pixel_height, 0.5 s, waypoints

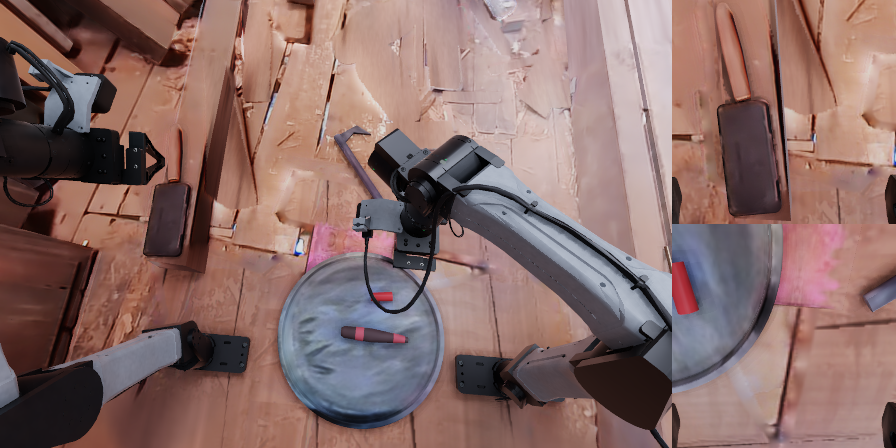R 114 565 171, 0 100 -1, 11 1 99, 98. L -328 402 249, 4 89 46, 100 0 -9, 98. Camera 714, -3 94 33, 100 3 0

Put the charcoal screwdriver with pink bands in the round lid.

R409237149500500500501 L125159311500500500500
